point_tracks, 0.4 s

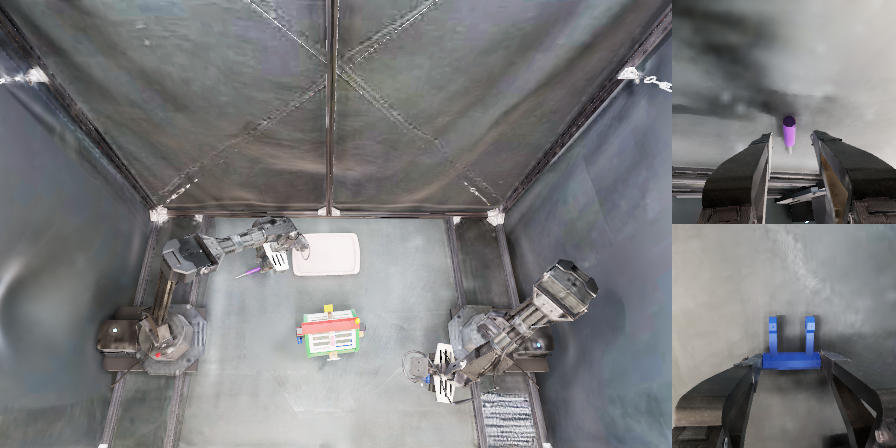R 272 442 1157, -28 39 88, 14 -89 44, 45. L -245 136 1280, -47 57 68, 41 82 -40, 31. Camera 1243, 3 -44 -90
0: (450.1, 372.0, 1.052)
1: (427.8, 386.0, 1.143)
2: (428.7, 362.8, 1.172)
10: (274.1, 246.2, 1.199)
11: (263.3, 272.4, 1.270)
12: (258.0, 259.0, 1.290)

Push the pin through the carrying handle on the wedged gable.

0: (450.0, 372.0, 1.052)
1: (428.1, 377.9, 1.153)
2: (428.3, 370.7, 1.162)
10: (272.4, 248.4, 1.207)
11: (261.8, 274.4, 1.278)
12: (256.5, 260.9, 1.298)
